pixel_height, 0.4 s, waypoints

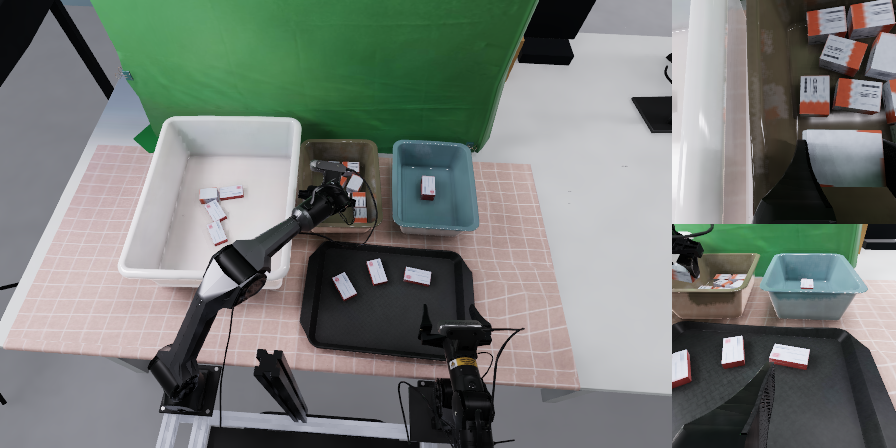R 260 890 298, 1 31 95, 100 -1 0, 100. L -23 915 616, -11 84 54, 98 18 -8, 52. Camera 1029, 1 86 51, 100 -1 0

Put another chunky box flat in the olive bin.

R449311139500500500500 L326200105501497500483
